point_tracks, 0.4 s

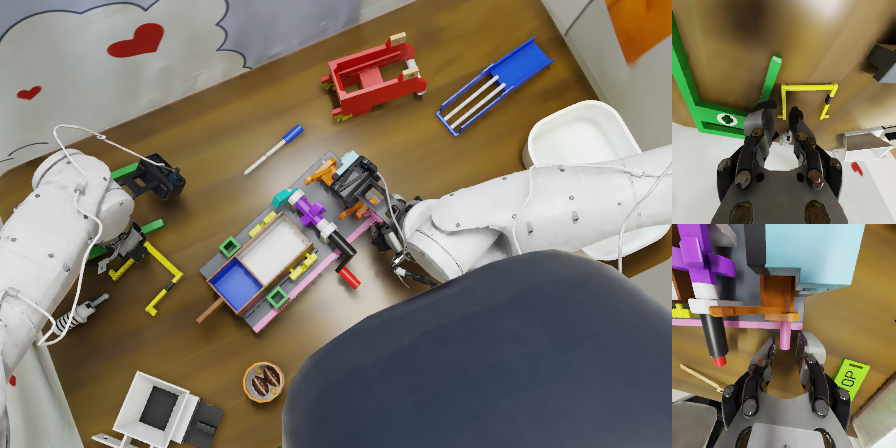R 77 -5 993, -28 -9 96, 69 -71 14, 30. L -321 35 995, -6 27 96, 74 65 -14, 16. Camera 1030, 0 -21 -98
0: (415.9, 227.7, 0.878)
1: (374.1, 231.9, 0.989)
2: (395.7, 209.4, 0.996)
10: (110.5, 225.3, 0.880)
11: (139.7, 253.6, 0.992)
12: (123.7, 238.5, 0.997)

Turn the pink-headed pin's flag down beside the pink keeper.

0: (422.9, 220.7, 0.883)
1: (373.9, 231.1, 0.988)
2: (395.4, 209.3, 1.001)
10: (110.5, 225.4, 0.880)
11: (139.5, 253.4, 0.993)
12: (123.9, 238.7, 0.997)
